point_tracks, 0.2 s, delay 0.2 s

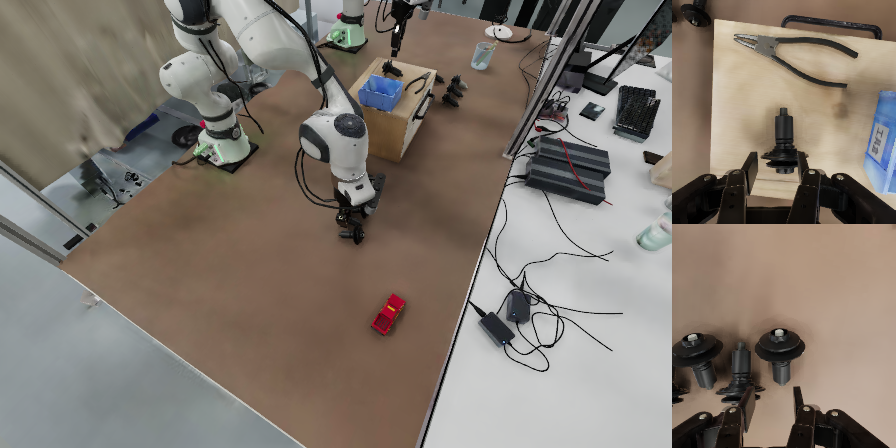R 32 -15 939, 1 57 82, -30 79 -54, 41. L 221 -639 1120, 0 56 83, -33 78 -53, 42. Camera 858, -2 -57 -82
0: (347.1, 193.9, 0.841)
1: (349.2, 211.7, 0.956)
2: (343.6, 227.0, 0.923)
10: (401.8, 13.8, 1.021)
11: (394.0, 54.8, 1.103)
12: (397.7, 46.7, 1.137)

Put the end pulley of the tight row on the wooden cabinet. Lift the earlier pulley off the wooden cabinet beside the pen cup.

0: (350.0, 196.4, 0.841)
1: (352.0, 214.0, 0.956)
2: (346.7, 229.6, 0.922)
10: (403.0, 15.5, 1.020)
11: (396.0, 56.5, 1.102)
12: (399.4, 48.4, 1.135)
